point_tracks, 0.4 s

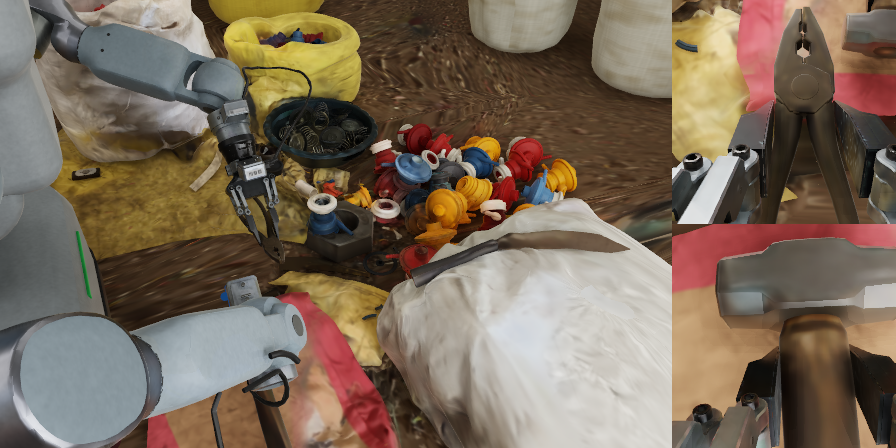R -142 228 950, -18 32 93, 94 -23 26, 34. L -124 25 1032, 32 95 -4, -90 29 -33, 32. Camera 836, -1 -77 -64
0: (254.7, 351.7, 0.838)
1: (235.7, 364.3, 0.943)
2: (267.2, 355.1, 0.957)
10: (247.2, 175.6, 1.037)
11: (254.4, 241.8, 1.023)
12: (281.3, 233.2, 1.041)

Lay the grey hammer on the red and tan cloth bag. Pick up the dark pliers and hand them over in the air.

0: (253.3, 357.0, 0.844)
1: (244.3, 366.3, 0.953)
2: (255.8, 362.9, 0.958)
10: (246.8, 176.7, 1.038)
11: (262.0, 240.3, 1.030)
12: (272.2, 237.1, 1.037)
